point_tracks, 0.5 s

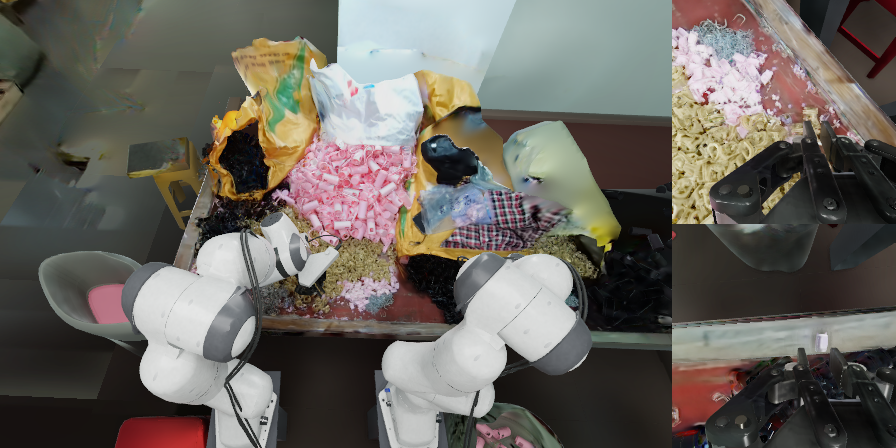R 487 329 1203, -2 67 74, -99 -10 7, 27. L -53 224 1191, 36 69 63, -64 67 -37, 13. Camera 1241, 2 -54 -84
0: (493.8, 304.3, 1.114)
1: (488.7, 323.3, 1.202)
2: (474.3, 321.6, 1.205)
10: (305.2, 269.4, 1.116)
11: (316.8, 295.3, 1.185)
12: (323.3, 288.0, 1.197)

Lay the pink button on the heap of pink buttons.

0: (491.8, 312.4, 1.112)
1: (485.4, 328.1, 1.206)
2: (471.1, 325.8, 1.209)
10: (352.7, 265.1, 1.149)
11: (354.6, 293.8, 1.211)
12: (362.9, 289.5, 1.219)
